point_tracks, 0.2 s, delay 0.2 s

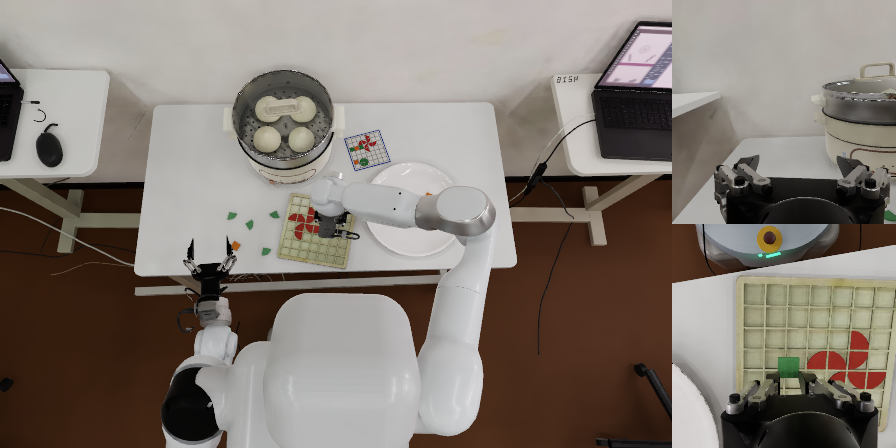R -16 6 1400, 0 25 97, -99 -15 4, 24. L -342 39 1246, -13 -88 46, 99 -8 12, 90. Camera 1396, 1 -30 -95
0: (330.4, 215.5, 1.284)
1: (337.9, 227.0, 1.399)
2: (323.8, 224.9, 1.401)
10: (210.4, 279.7, 1.190)
11: (230.8, 236.7, 1.252)
12: (189.4, 240.3, 1.239)

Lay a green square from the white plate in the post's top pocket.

0: (304.4, 221.5, 1.307)
1: (313.2, 232.7, 1.422)
2: (300.8, 230.4, 1.424)
